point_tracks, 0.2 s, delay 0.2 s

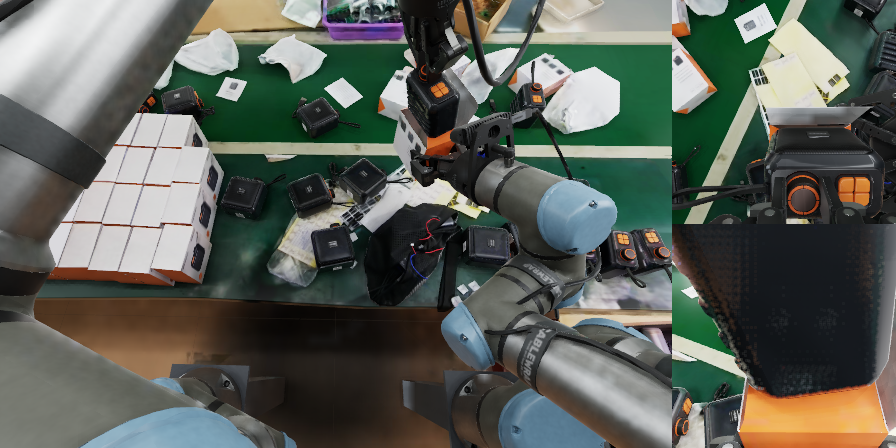R 177 -140 632, -31 -47 83, 92 -37 14, 61. L 138 -233 499, 24 31 92, 41 83 -38, 25. Camera 752, -2 -40 -92
0: (470.7, 171.1, 0.533)
1: (410.5, 157.2, 0.627)
2: (448.3, 142.5, 0.638)
10: (430.6, -9.2, 0.388)
11: (436.8, 77.2, 0.490)
12: (421.4, 57.7, 0.508)

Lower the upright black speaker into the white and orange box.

0: (470.8, 171.1, 0.533)
1: (420.2, 153.4, 0.629)
2: (438.9, 146.1, 0.635)
10: (428.0, 1.4, 0.401)
11: (430.4, 78.0, 0.508)
12: (423.7, 69.4, 0.516)
